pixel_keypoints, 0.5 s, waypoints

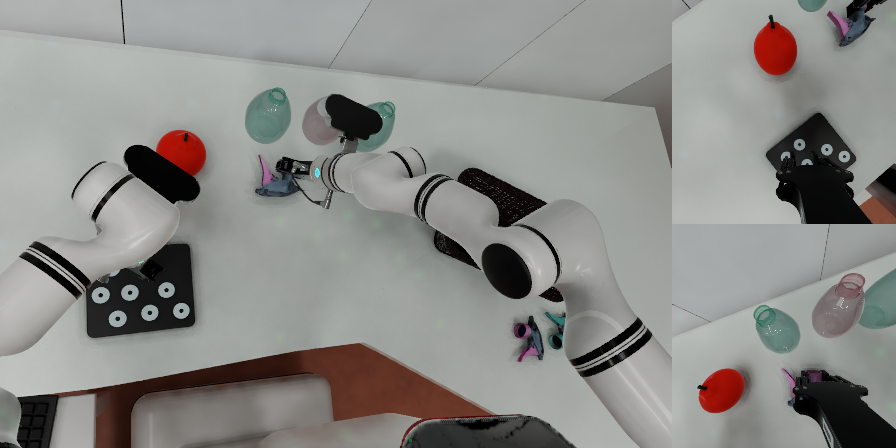R -82 -98 909, -47 -11 88, 84 26 48, 31. L -312 64 759, -34 25 91, 82 55 15, 33. Camera 861, 34 -26 -91

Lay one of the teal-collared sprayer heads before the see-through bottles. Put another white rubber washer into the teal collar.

R485427506452423514462428497 L296537499311574499284548500
